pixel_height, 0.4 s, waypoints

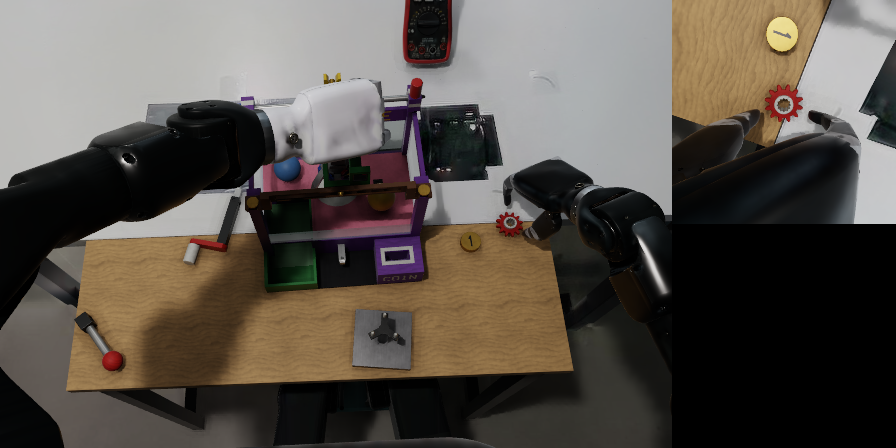R 243 844 376, -16 98 -7, -38 1 92, 46, tips -6 80 170, -6 147 178, -16 97 119, -34 98 119, -51 98 109. L 6 642 402, 13 79 60, 99 -16 -1, 23, tips -14 94 169, -15 144 176, 1 103 122, 22 107 121, 38 110 118. Camera 872, -3 92 40, 100 3 0

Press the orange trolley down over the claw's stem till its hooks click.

R517217028501499501506t500501500i500499500m500500500r500500500 L356137226500500501477i500500500m500500500
